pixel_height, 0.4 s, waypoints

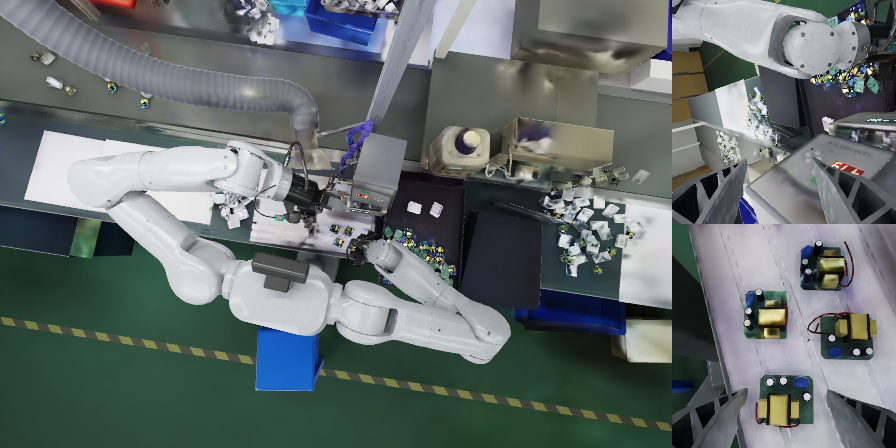R 73 1072 20, -36 92 17, 45 1 89, 46. L 13 657 114, 81 55 -20, -49 83 26, 39. Camera 1142, 0 100 10, 100 0 0

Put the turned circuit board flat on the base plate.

R360246102505500506499 L341204485500500500501
